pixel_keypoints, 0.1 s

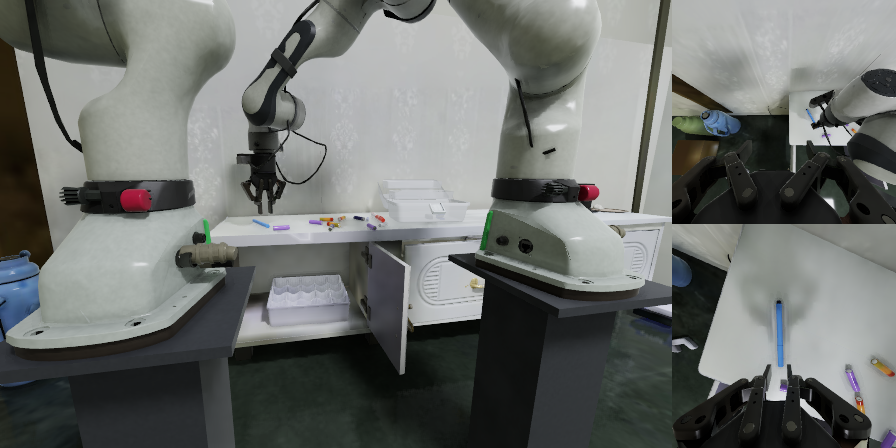R -220 -44 838, 0 98 18, 82 -11 57, 28. L -380 -348 638, -10 77 63, 98 -4 20, 88. Camera 498, 0 -98 -19

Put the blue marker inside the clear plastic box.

R429434507424493510436491503 L325186500367283501314279499
